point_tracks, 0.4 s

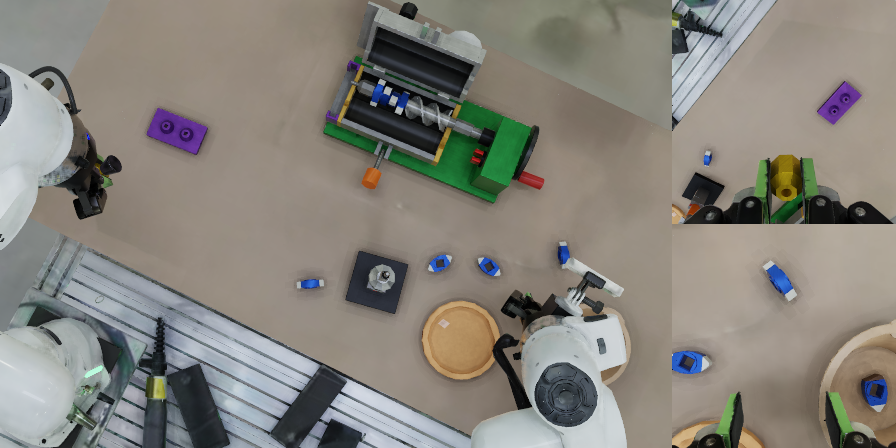R 318 132 1230, 20 -19 96, 85 52 -7, 58. L -296 -63 994, 0 12 99, -31 -94 11, 23. Camera 1325, 0 -11 -99
0: (548.8, 335.6, 1.115)
1: (522.0, 296.9, 1.233)
2: (566.8, 323.7, 1.227)
10: (62.9, 153.4, 0.875)
11: (90.5, 157.0, 0.996)
12: (100.2, 189.4, 0.991)

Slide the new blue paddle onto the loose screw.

0: (502.0, 321.8, 1.141)
1: (489.1, 276.2, 1.254)
2: (531.1, 305.1, 1.248)
10: (63.0, 153.5, 0.875)
11: (93.2, 165.7, 0.995)
12: (97.8, 180.9, 0.993)
